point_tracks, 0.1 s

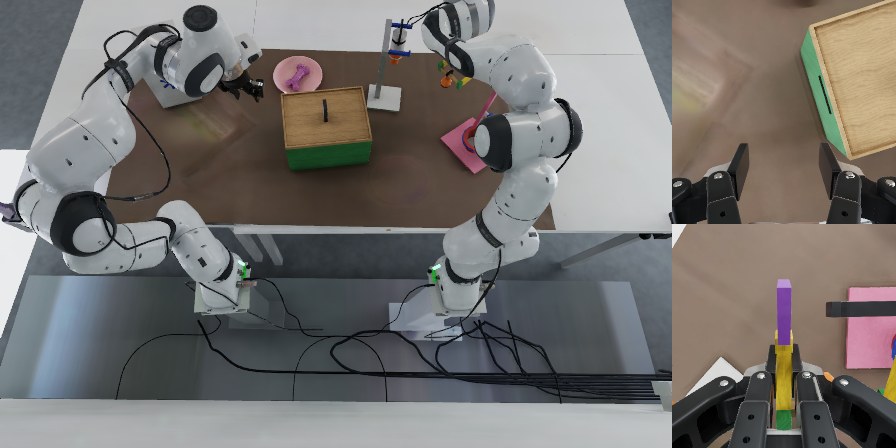R 395 -567 1229, 23 20 95, 57 77 -30, 13. L -263 -378 1081, 4 13 99, 98 18 -6, 58. Camera 1193, 1 -36 -93
0: (455.5, 31.4, 1.115)
1: (449.4, 53.3, 1.234)
2: (455.9, 59.4, 1.224)
10: (234.9, 75.5, 0.962)
11: (260.4, 99.0, 1.078)
12: (235.1, 94.9, 1.083)

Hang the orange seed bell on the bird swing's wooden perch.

0: (457.9, 33.5, 1.111)
1: (452.7, 56.4, 1.228)
2: (456.7, 60.1, 1.222)
10: (234.9, 75.5, 0.962)
11: (260.4, 99.0, 1.078)
12: (235.1, 95.0, 1.083)
